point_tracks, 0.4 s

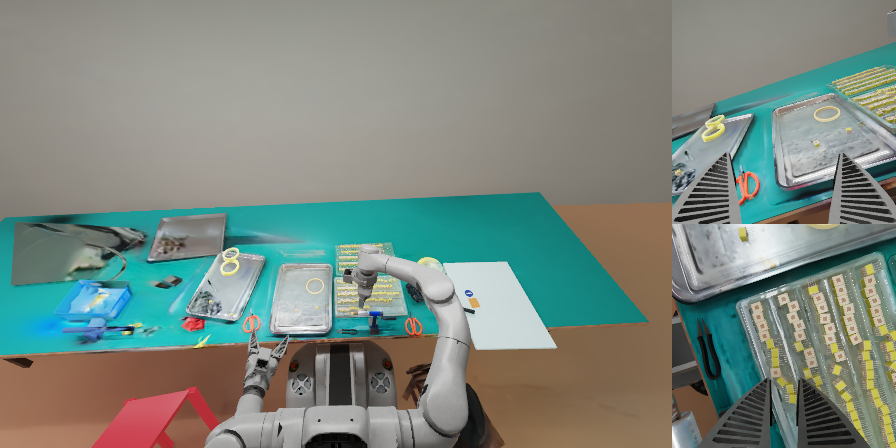R 118 357 1294, -2 72 69, 30 -65 69, 30. L -251 424 1099, 0 -40 92, 96 26 11, 119. Camera 1240, -3 -70 -71
0: (364.4, 287.9, 1.211)
1: (360.8, 307.8, 1.276)
2: (363.4, 298.4, 1.311)
10: (263.3, 360.5, 0.989)
11: (288.4, 338.4, 1.107)
12: (252.7, 330.5, 1.092)

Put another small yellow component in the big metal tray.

0: (368.4, 288.1, 1.213)
1: (365.3, 308.4, 1.277)
2: (368.0, 298.6, 1.313)
